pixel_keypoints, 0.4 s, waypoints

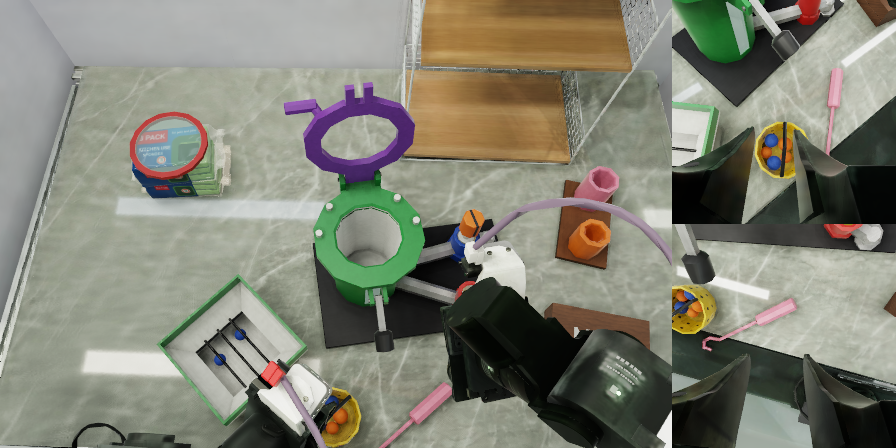R 161 165 665, -15 -1 99, 98 -15 15, 43. L -22 208 676, 61 -44 65, 76 55 -34, 30. Camera 869, -3 -43 -90

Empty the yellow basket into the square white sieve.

R749770552675739549729737539 L430868582509794572484756565
